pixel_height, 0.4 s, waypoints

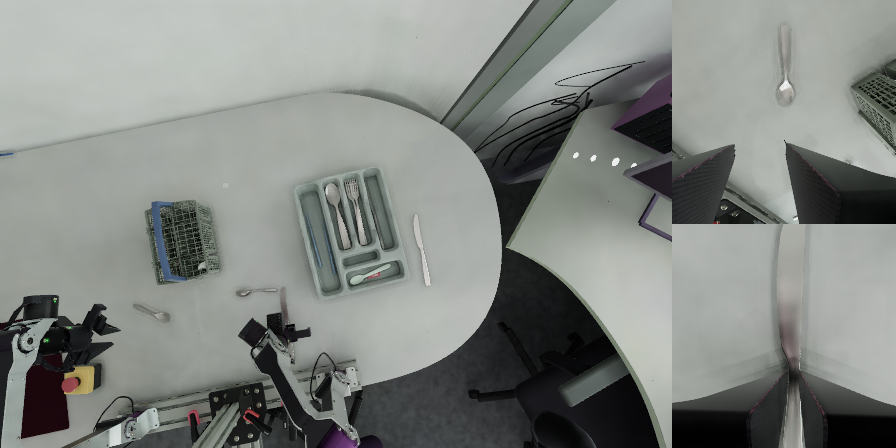R -147 1081 -209, 5 99 11, 98 -6 18, 9. L -574 913 -200, 27 96 -12, 42 -1 91, 34. Camera 1094, 0 99 10, 100 0 0

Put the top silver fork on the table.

R288328013500500500514 L112337182500500500501
